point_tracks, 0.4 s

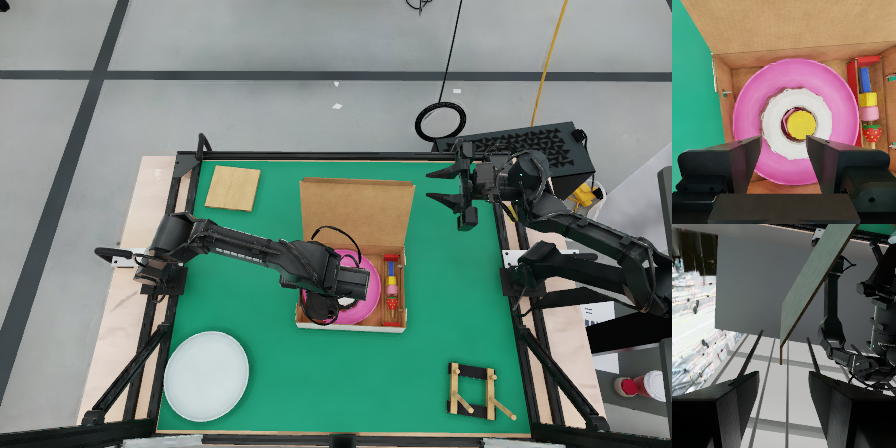R 205 -83 845, -100 -4 2, -5 97 -25, 39. L -17 126 914, 13 16 98, 98 10 -15, 44. Camera 1012, -1 -40 -91
0: (487.3, 187.5, 0.843)
1: (430.9, 172.5, 0.853)
2: (431.3, 198.3, 0.838)
10: (320.0, 276.6, 0.797)
11: (342.4, 279.9, 0.909)
12: (315.4, 276.5, 0.919)

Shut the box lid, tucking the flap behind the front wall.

0: (487.4, 187.6, 0.842)
1: (430.9, 172.4, 0.853)
2: (431.3, 198.5, 0.838)
10: (312.1, 271.1, 0.790)
11: (334.3, 278.8, 0.902)
12: (307.2, 279.8, 0.908)
